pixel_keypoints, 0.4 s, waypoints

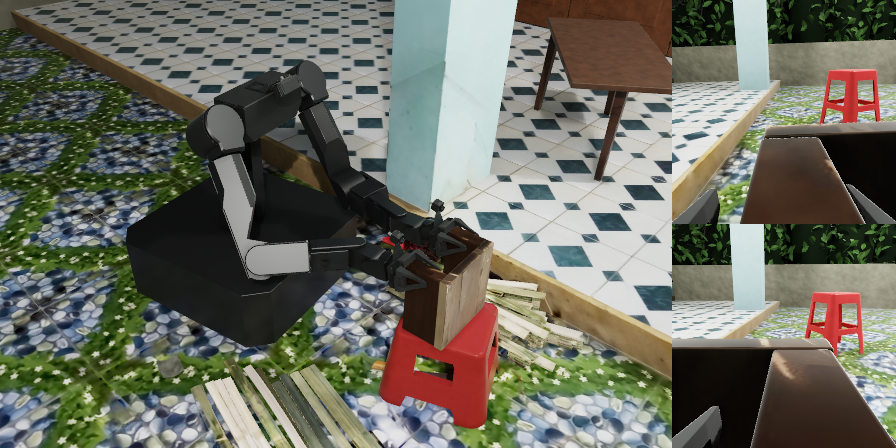R 232 130 1525, 76 19 -62, -64 43 -64, 64. L 354 47 1640, 74 19 -64, -65 44 -62, 64. Base. Camera 1412, 0 -83 -56

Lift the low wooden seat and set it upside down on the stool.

R549601537595593534575620532 L586556540611571535628548537 B500500500
